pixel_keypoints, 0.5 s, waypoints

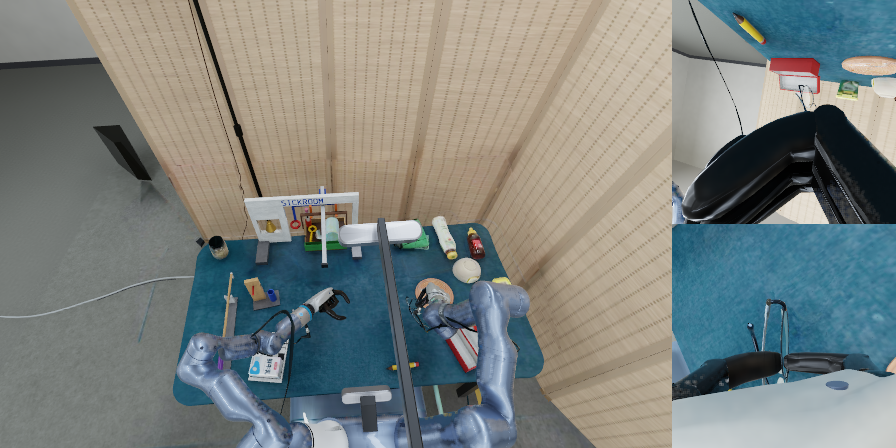R 286 284 1128, -60 45 66, 48 -46 75, 0, tips -3 101 105, -21 102 137, -25 79 89, -39 79 74, -58 82 68. L 33 303 1121, 94 35 5, 21 -65 73, 60, tips 6 85 132, 23 135 146, 24 77 86, 39 75 74, 56 75 66. Camera 1249, -3 -62 -79

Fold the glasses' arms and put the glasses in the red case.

R616614493594634507597629504t500500500i500500500 L467611476497631474488655487t500501499i500499500
